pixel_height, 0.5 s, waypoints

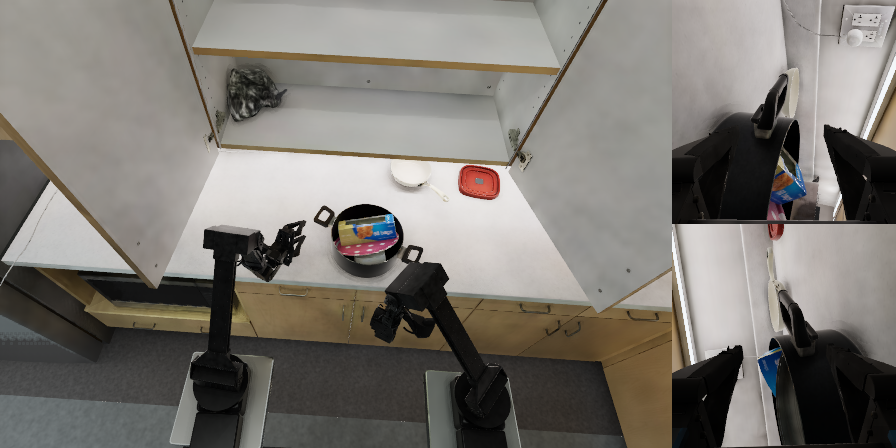R 240 1058 517, 44 23 87, -10 97 -21, 65. L -87 1060 681, 45 23 86, 10 -97 21, 65. Camera 1183, 2 83 55, 100 -2 0

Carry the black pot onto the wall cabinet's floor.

R417265100521502490501 L315220096520500489501
